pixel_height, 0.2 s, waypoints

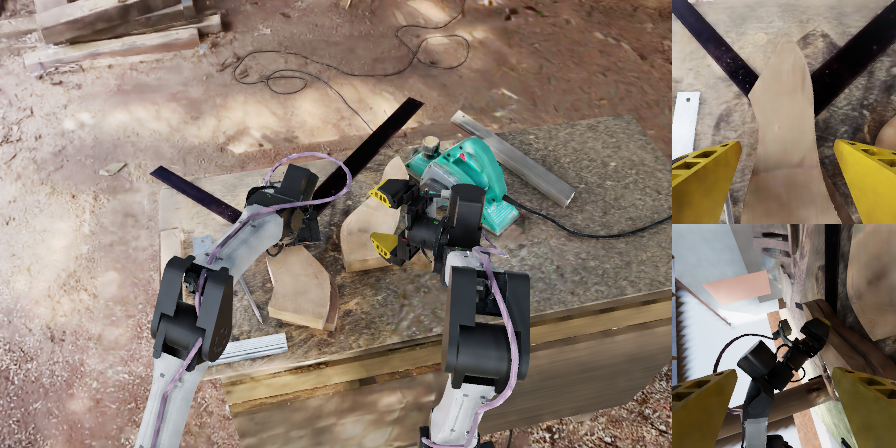R 72 813 693, -81 19 55, 6 97 -26, 94. L -116 941 749, -14 84 52, 97 3 23, 93. Camera 1003, 0 77 64, 100 0 0

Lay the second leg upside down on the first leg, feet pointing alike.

R376215189500500500501 L281232076500500500501
